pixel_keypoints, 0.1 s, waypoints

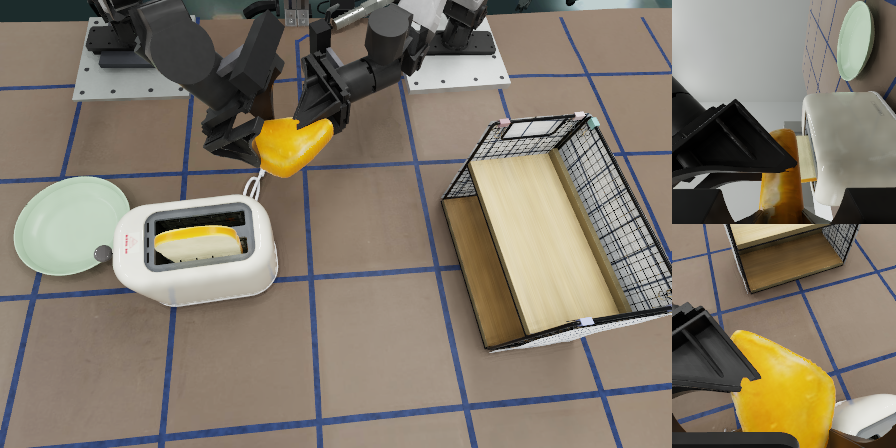R -109 -119 572, 64 43 64, -20 89 -40, 65. L -55 -134 579, -86 45 -22, -3 39 92, 27. Camera 702, 6 -41 -91

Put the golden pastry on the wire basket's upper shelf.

R353299502432346498417414502 L532320500465380496463354503
